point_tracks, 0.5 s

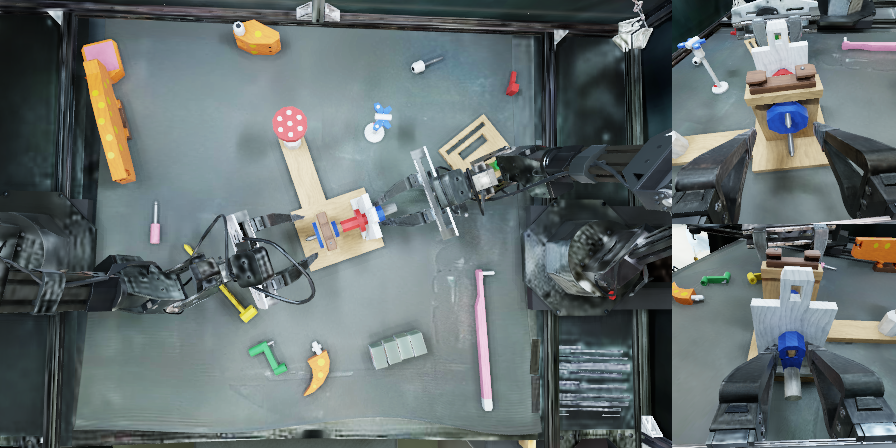R 75 -19 782, -91 35 20, -36 -93 -3, 23. L -50 22 763, 85 -32 42, 32 94 6, 56. Camera 846, 6 -5 -100
0: (451.1, 186.2, 0.757)
1: (385.9, 225.0, 0.783)
2: (376.4, 200.5, 0.781)
10: (235.0, 264.0, 0.712)
11: (312.6, 259.9, 0.765)
12: (297.0, 215.3, 0.761)

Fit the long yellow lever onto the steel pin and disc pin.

0: (451.2, 186.2, 0.758)
1: (383.4, 218.4, 0.782)
2: (379.0, 207.1, 0.782)
10: (220.4, 270.1, 0.703)
11: (299.8, 266.6, 0.757)
12: (284.4, 220.9, 0.752)
